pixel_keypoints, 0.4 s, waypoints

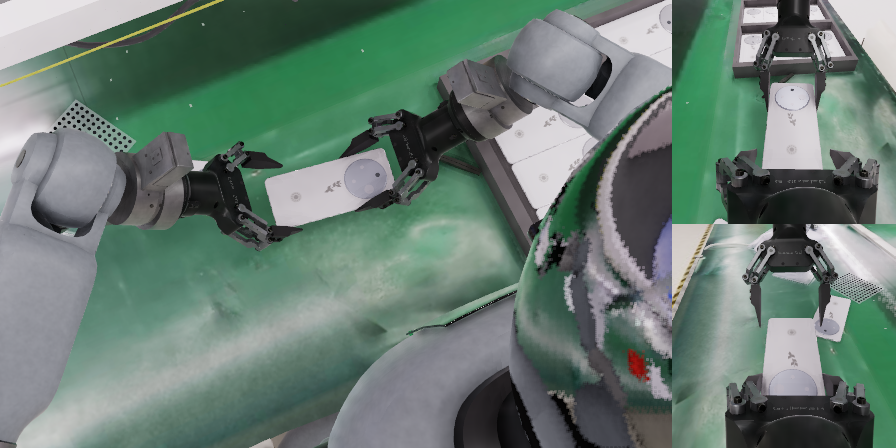R 20 -52 989, -74 41 54, -28 -91 30, 71. L -58 -33 971, 69 1 72, 30 91 -29, 88. Camera 1012, 0 -31 -95

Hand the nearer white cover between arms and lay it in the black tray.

R698388492609452508617368505 L287519457391563463354444463
